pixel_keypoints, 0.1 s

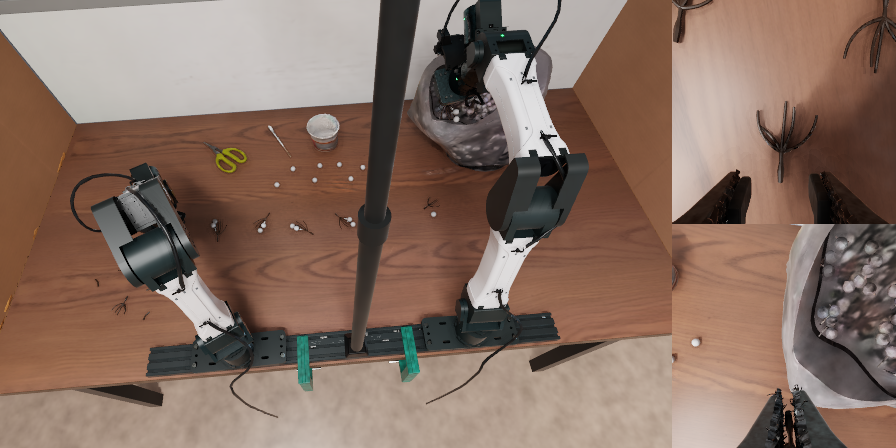R 240 -287 846, -11 -6 99, 96 -28 9, 2. L -419 49 949, -32 46 83, 12 -85 51, 27. Camera 879, -2 -51 -86

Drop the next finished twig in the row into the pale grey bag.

R642276537617300533623298531 L329496500334519498328540502
